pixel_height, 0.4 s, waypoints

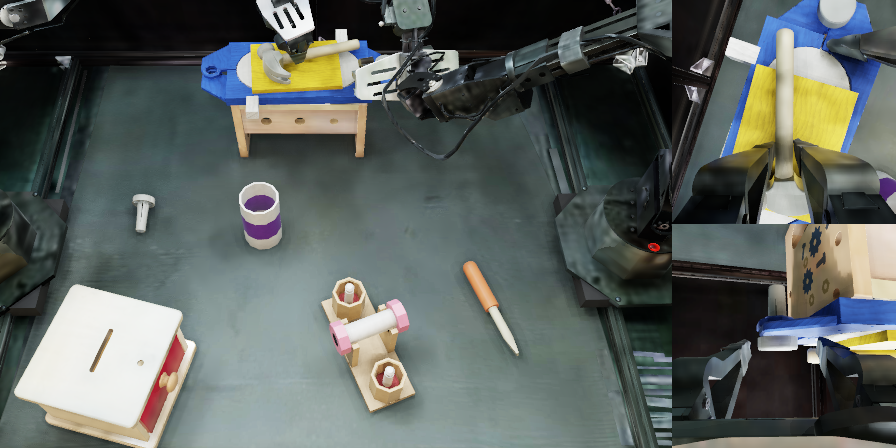R 86 701 757, -26 48 84, -96 -2 -28, 54. L -48 685 761, 24 97 11, 36 2 -93, 15. Camera 857, 2 84 55, 100 -2 0

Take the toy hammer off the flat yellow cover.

R384063157500500500501 L292039200500500500488
